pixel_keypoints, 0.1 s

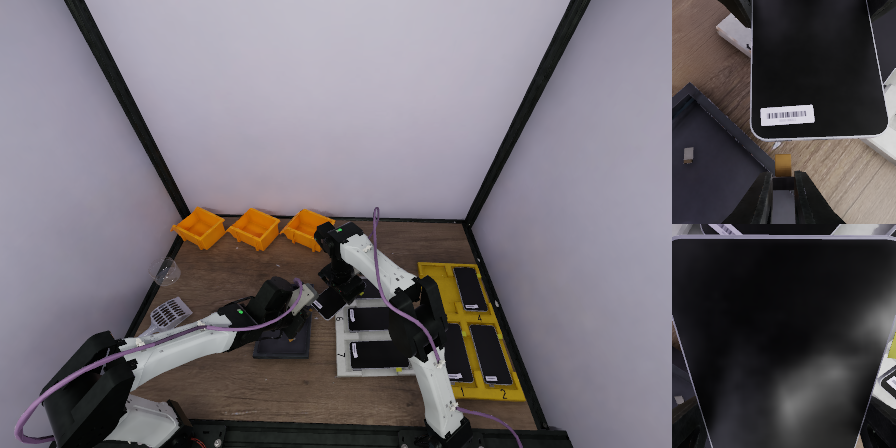R 13 202 848, -1 70 72, 68 53 -50, 76. L -85 247 803, 51 18 84, 66 55 -51, 11. Camera 859, 1 -69 -73

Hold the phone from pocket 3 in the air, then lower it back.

R506566500499593488511611512 L443635496473632502470625495
